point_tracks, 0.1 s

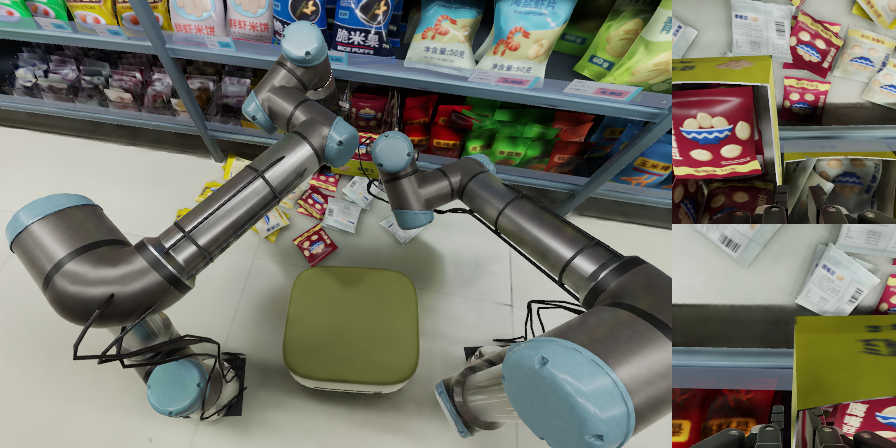R 153 -196 908, 16 -21 96, -98 -18 12, 19. L -21 -281 874, 11 9 99, -97 -19 13, 18. Camera 1003, -2 -46 -89
0: (392.2, 152.0, 0.792)
1: (399.4, 153.1, 0.906)
2: (384.9, 150.9, 0.910)
10: (320.9, 95.4, 0.755)
11: (321.0, 115.9, 0.876)
12: (335.3, 118.0, 0.871)

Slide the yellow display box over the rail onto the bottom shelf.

0: (391.8, 157.2, 0.793)
1: (398.0, 153.7, 0.904)
2: (386.6, 151.9, 0.908)
10: (320.9, 95.4, 0.755)
11: (321.2, 115.8, 0.876)
12: (335.2, 118.0, 0.871)
